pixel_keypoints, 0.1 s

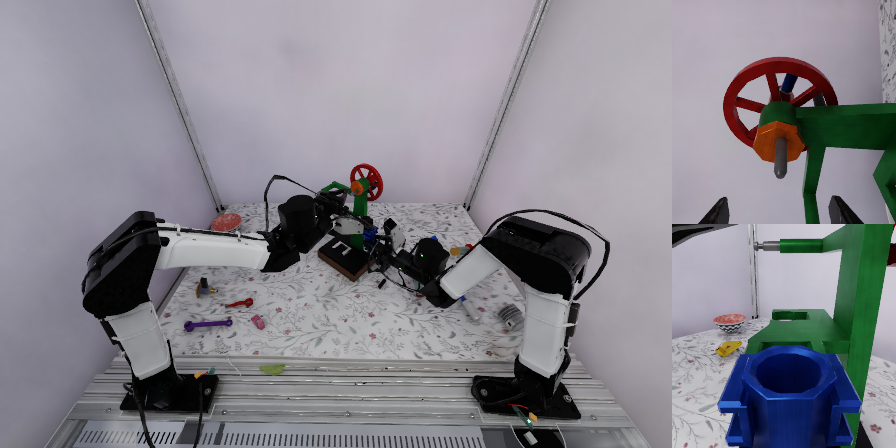R 101 51 727, -73 -44 52, 68 -48 55, 30. L 23 -63 654, 54 -55 63, 3 77 64, 55. Camera 666, -2 -77 -64

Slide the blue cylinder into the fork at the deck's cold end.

R566557508530530522534525499 L483502500509484504508446496
